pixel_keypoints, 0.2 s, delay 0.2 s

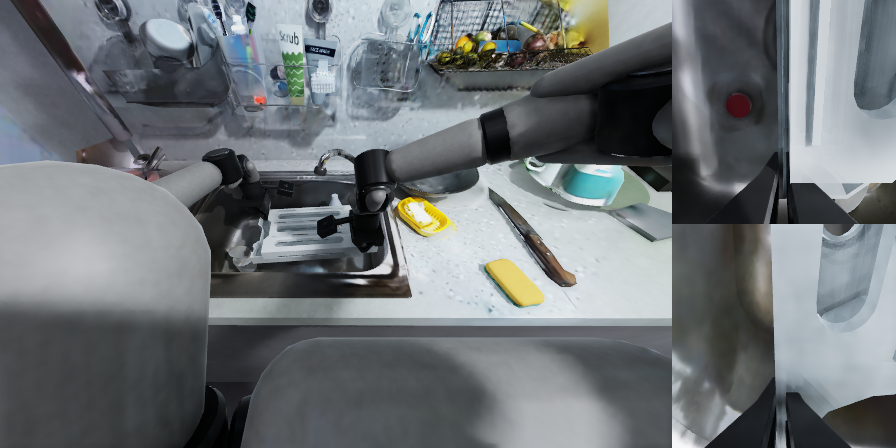R 71 61 569, 4 70 72, -7 -71 70, 4. L -213 -23 682, 12 69 72, 6 72 -69, 4. Base. Camera 441, -1 -70 -72

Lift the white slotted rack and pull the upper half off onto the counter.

R531464438528526451528518443 L410422452427477463427472454 B500500500
